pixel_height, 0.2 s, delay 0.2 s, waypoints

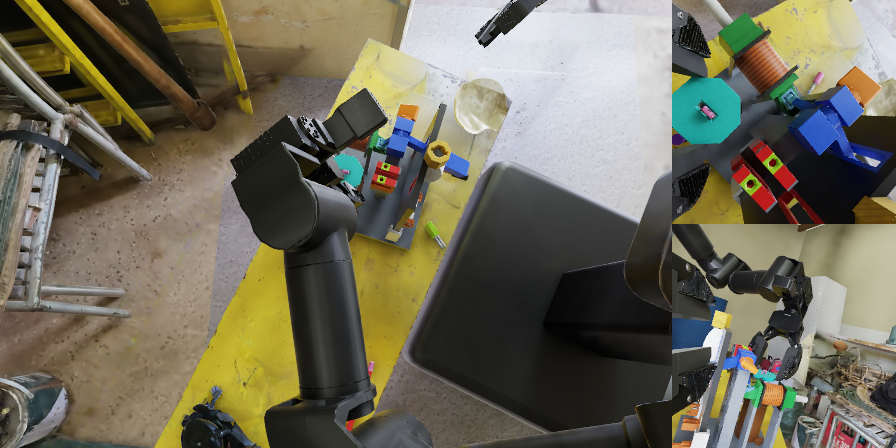R 238 656 429, -70 1 -71, -20 96 21, 25. L 10 750 234, 32 93 20, 52 0 -86, 59. Camera 913, 0 98 20, 100 0 0

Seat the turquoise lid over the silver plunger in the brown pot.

R492033257500500500501 L343177141500500499458
